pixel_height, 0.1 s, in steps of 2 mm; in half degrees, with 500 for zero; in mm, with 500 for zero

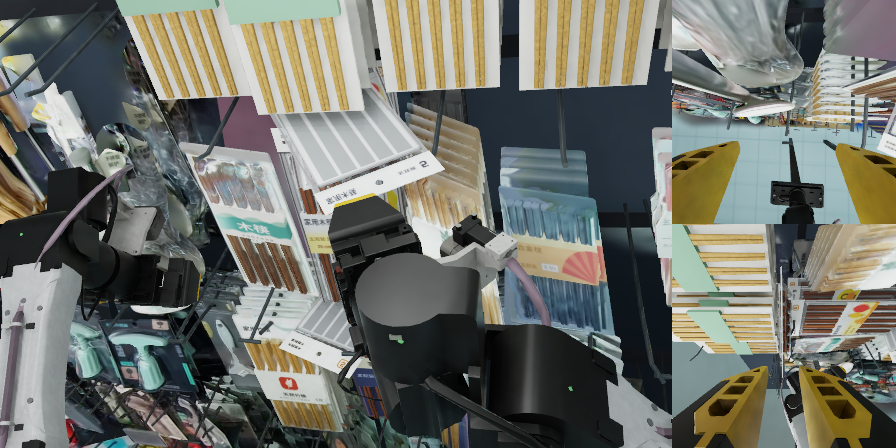R -51 393 421, -22 0 98, 1 100 0, 30. L -369 631 605, 8 87 49, 98 1 -17, 94. Camera 1743, -12 67 73, 98 18 0

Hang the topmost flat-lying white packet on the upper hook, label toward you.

R363223676500500502501 L153289556
